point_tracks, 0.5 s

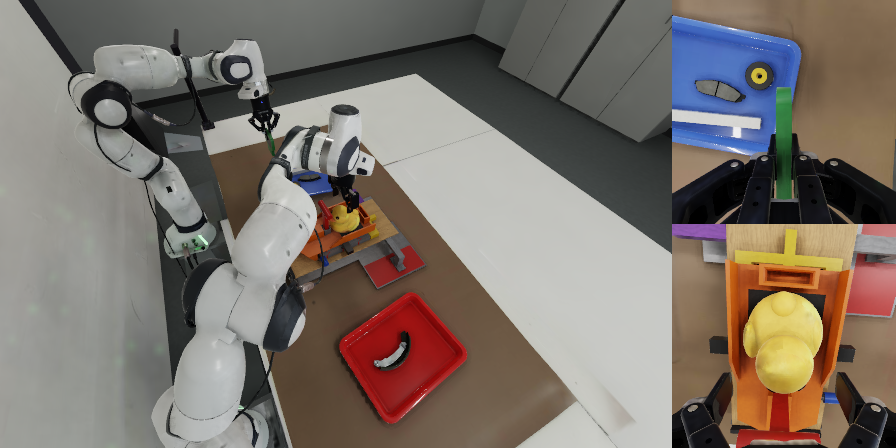R 22 -69 941, 0 61 79, 51 68 -52, 88. L -286 -373 1170, 9 77 63, -89 34 -30, 13. Camera 951, 0 -61 -79
0: (343.3, 177.6, 0.846)
1: (334.4, 194.0, 0.969)
2: (350.9, 214.3, 0.912)
10: (261.5, 106.7, 1.095)
11: (264.9, 137.0, 1.165)
12: (272.4, 135.1, 1.175)

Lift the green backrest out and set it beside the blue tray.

10: (256.3, 112.2, 1.150)
11: (262.1, 140.3, 1.224)
12: (266.4, 139.1, 1.230)
